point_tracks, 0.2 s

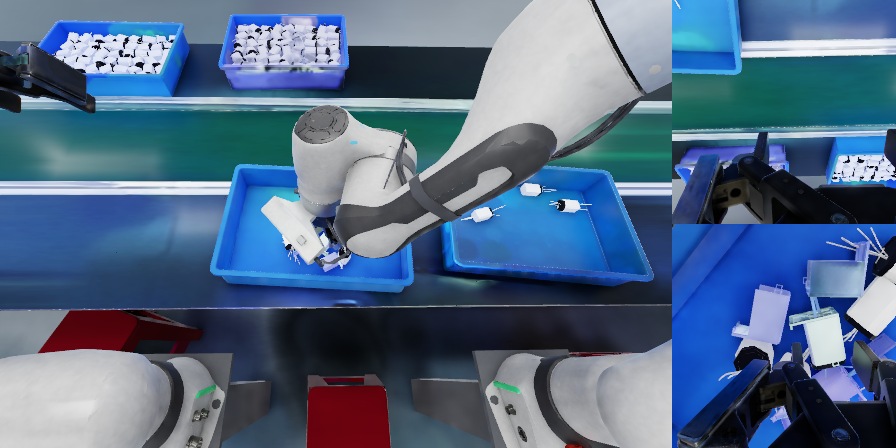R -23 29 673, -2 46 89, -68 -66 32, 43. L -356 -151 373, -4 2 100, -100 0 -4, 88. Camera 655, 2 -46 -89
0: (325.3, 210.7, 0.566)
1: (335.4, 245.9, 0.662)
2: (317.0, 227.4, 0.683)
10: (-69.3, 47.1, 0.253)
11: (13.0, 105.5, 0.370)
12: (100.7, 106.9, 0.375)

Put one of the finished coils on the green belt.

0: (318.7, 212.8, 0.585)
1: (329.4, 246.8, 0.681)
2: (311.8, 228.9, 0.702)
